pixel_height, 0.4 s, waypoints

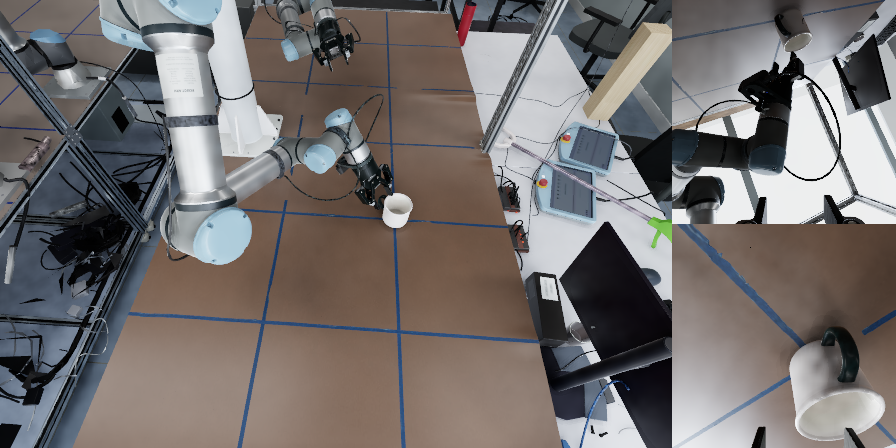R 165 878 703, 50 81 -30, 66 -13 74, 66. L 14 604 1033, 21 16 -96, 93 -35 14, 50. Camera 1001, 1 82 57, 100 -1 0

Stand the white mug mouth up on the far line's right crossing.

R375187171499500501522 L338064397500500499501
